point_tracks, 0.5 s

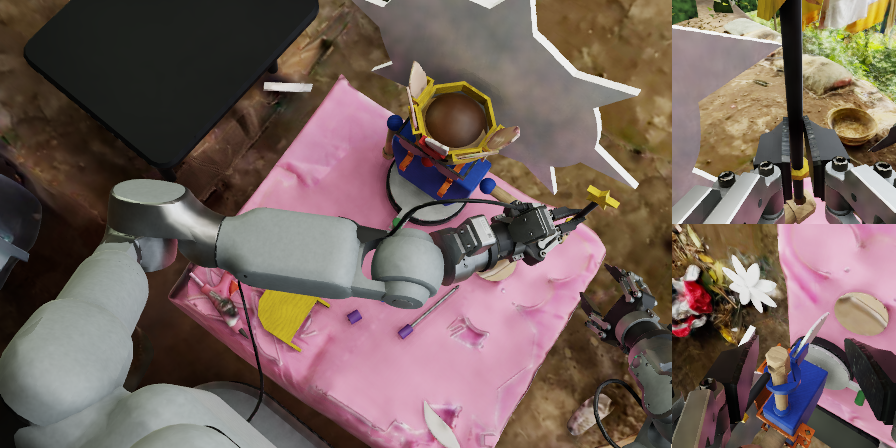R 404 89 1091, -11 -45 89, -51 79 34, 58. L 355 -11 1030, 88 -23 42, 35 90 -25, 9. Camera 1275, 0 -26 -97
0: (633.1, 325.6, 0.984)
1: (611.8, 261.7, 1.078)
2: (579.9, 300.2, 1.104)
10: (514.7, 235.9, 0.980)
11: (582.3, 225.3, 1.027)
12: (573.7, 207.7, 1.034)

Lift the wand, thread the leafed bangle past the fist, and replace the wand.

0: (633.1, 325.5, 0.984)
1: (611.9, 261.4, 1.078)
2: (579.8, 300.3, 1.104)
10: (512.5, 237.7, 0.991)
11: (578.3, 224.4, 1.038)
12: (572.5, 212.2, 1.043)
